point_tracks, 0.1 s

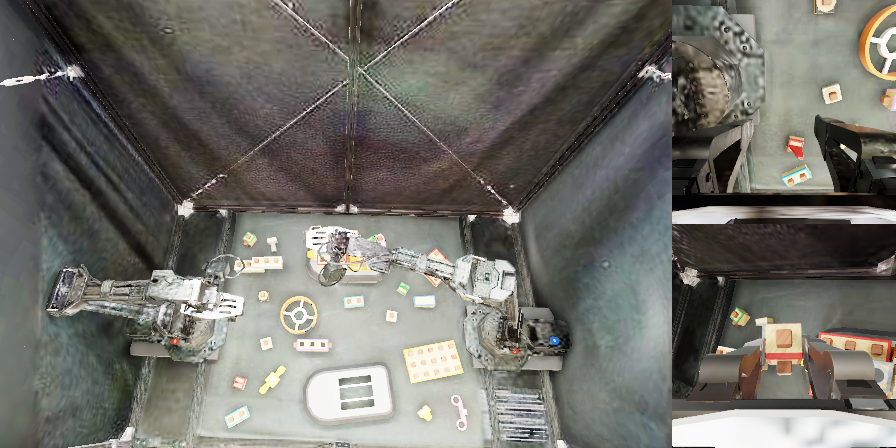R -53 26 1101, -46 -10 88, 89 1 47, 30. L -306 251 1024, 0 45 90, 100 3 -2, 53. Camera 1228, 0 -44 -90
0: (336.9, 238.6, 0.995)
1: (309.8, 232.9, 1.089)
2: (325.5, 232.9, 1.112)
10: (209.5, 305.6, 0.916)
11: (236.4, 317.3, 1.023)
12: (209.5, 316.4, 1.025)

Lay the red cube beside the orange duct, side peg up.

0: (328.2, 245.5, 0.986)
1: (305.3, 241.2, 1.086)
2: (311.5, 239.8, 1.095)
10: (209.6, 305.6, 0.917)
11: (236.4, 317.3, 1.023)
12: (209.6, 316.4, 1.025)
